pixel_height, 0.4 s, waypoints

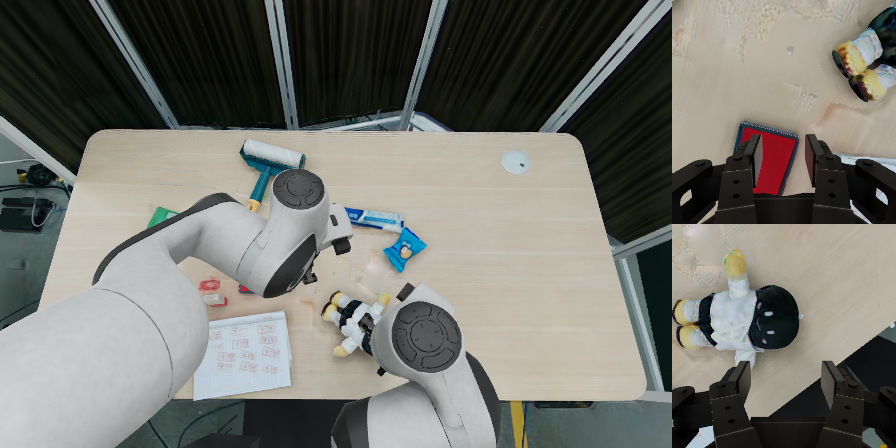R 100 717 45, 2 100 3, 77 0 -64, 52. L -68 774 218, -7 100 -3, 31 -1 -95, 32. Camera 905, 1 93 37, 100 -1 0

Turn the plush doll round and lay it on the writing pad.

R352347132501515492500 L341262136500475513506
